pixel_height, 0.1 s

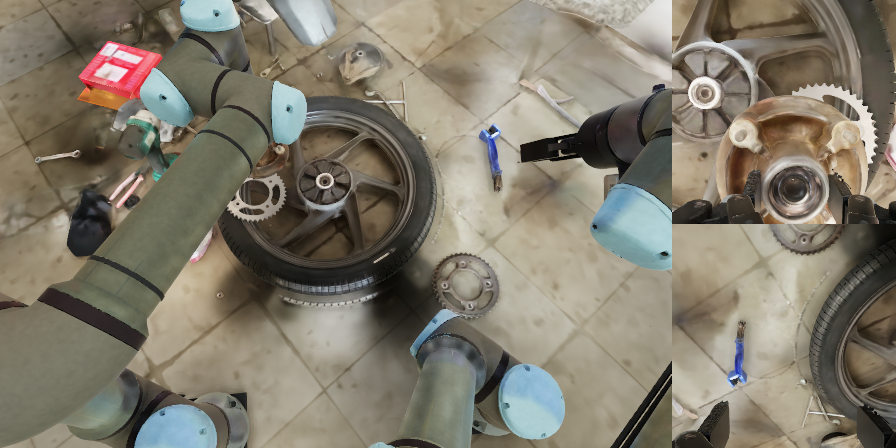R 341 516 349, -6 89 45, -99 0 -12, 87. L -190 665 489, 0 100 0, -86 0 -52, 49. Camera 926, -2 92 40, 100 2 0

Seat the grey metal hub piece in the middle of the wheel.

L267144245500502500460
